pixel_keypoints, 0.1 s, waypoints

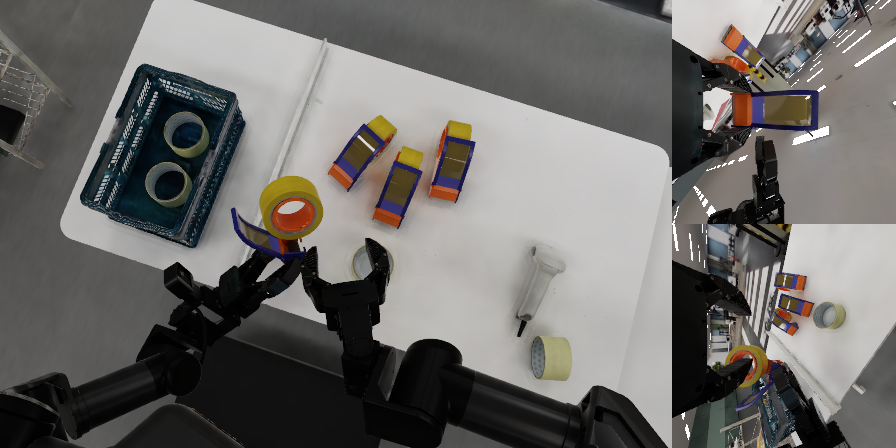R 8 37 1024, -11 -64 76, -99 14 -3, 80. L -75 47 1108, 77 -59 -24, 23 61 -76, 60. Camera 1293, 1 -19 -98

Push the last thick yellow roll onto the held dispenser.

R537618521555535521499547520 L409598499461551520456530492
